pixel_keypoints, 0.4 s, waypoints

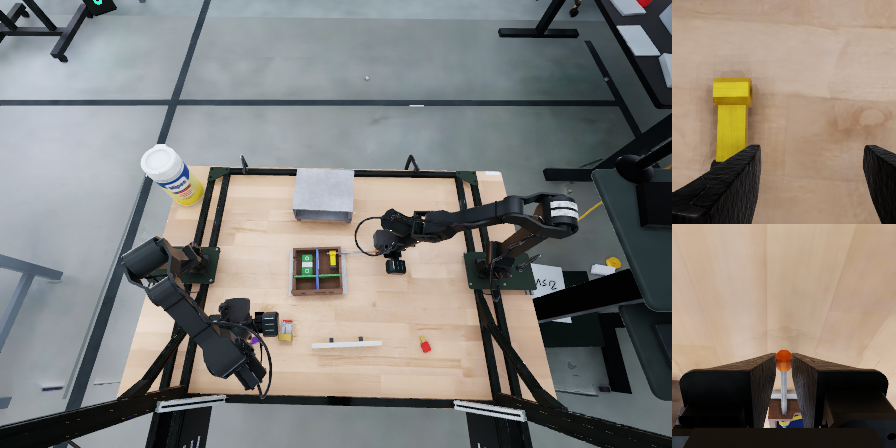R 142 87 933, -49 36 80, 4 92 -39, 12. L -246 265 827, -1 -8 100, 100 -5 1, 41. Camera 920, 0 -40 -92

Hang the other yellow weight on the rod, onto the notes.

R568522500543536498544544503 L388684508415652506391653506
